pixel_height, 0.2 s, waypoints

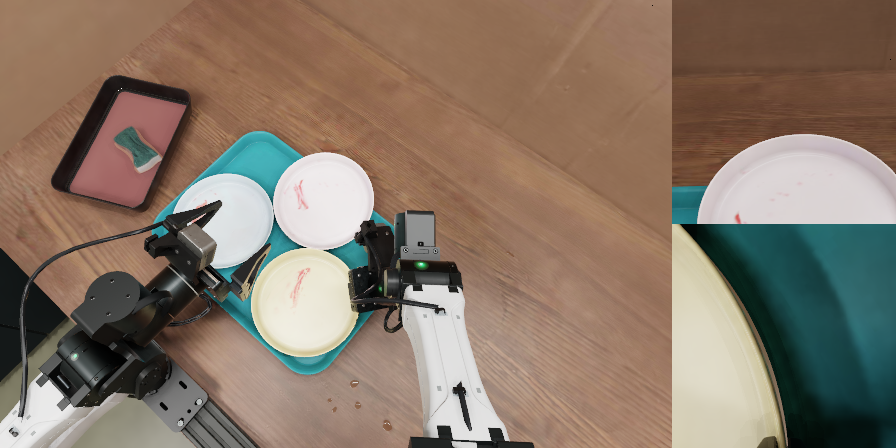R 35 734 167, -43 89 18, 89 38 23, 3. L -136 579 214, 64 10 76, 76 4 -65, 94. Camera 761, 0 93 36, 100 0 0

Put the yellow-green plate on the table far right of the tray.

R356282059501500500497 L240229182
